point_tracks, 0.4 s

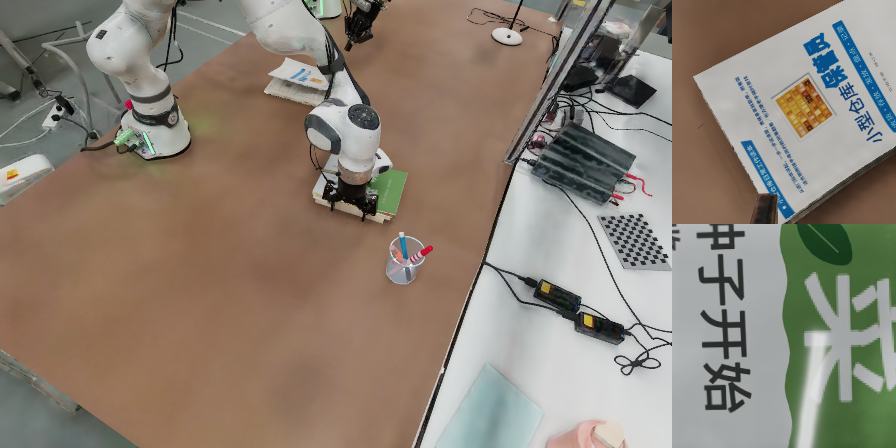R 34 -28 1123, -6 57 82, 95 30 -13, 88. L 42 -614 1384, -48 72 50, -63 -68 37, 0. Camera 881, 8 -60 -80
0: (352.3, 186.6, 1.024)
1: (330.2, 208.5, 1.130)
2: (366.4, 219.7, 1.116)
10: (366.1, 13.4, 1.323)
11: (346.3, 45.9, 1.387)
12: (350.0, 48.9, 1.380)

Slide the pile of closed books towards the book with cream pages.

0: (359.0, 169.5, 1.064)
1: (336.9, 191.7, 1.170)
2: (372.0, 202.1, 1.157)
10: (375.3, 15.6, 1.323)
11: (356.4, 49.4, 1.380)
12: (361.0, 52.1, 1.374)
